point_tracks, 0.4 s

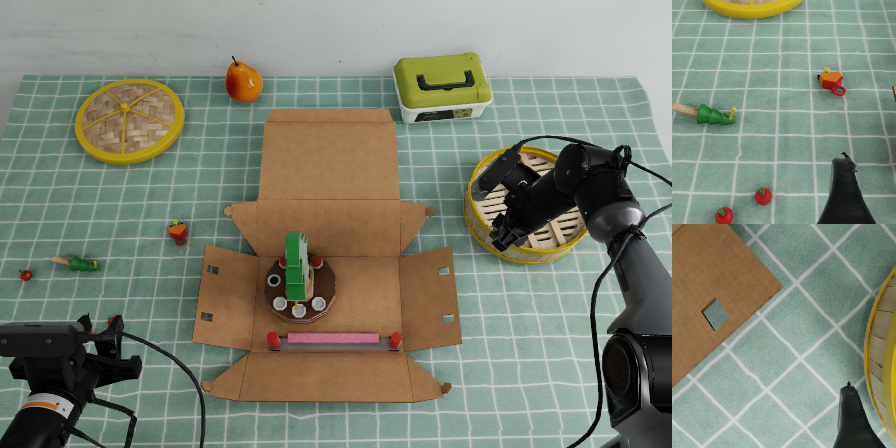R 268 6 825, -16 32 93, 67 -66 35, 34. L -304 131 664, 0 -51 86, 100 0 1, 35. Camera 851, 0 -47 -88
0: (544.1, 200.1, 0.713)
1: (494.1, 238.9, 0.815)
2: (512.9, 216.7, 0.834)
10: (57.2, 400.4, 0.560)
11: (121.7, 325.9, 0.664)
12: (78.9, 325.8, 0.664)

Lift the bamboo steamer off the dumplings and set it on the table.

0: (550.5, 196.1, 0.720)
1: (500.5, 235.4, 0.822)
2: (519.6, 214.6, 0.840)
10: (57.2, 400.5, 0.560)
11: (122.1, 326.1, 0.664)
12: (78.6, 326.0, 0.664)
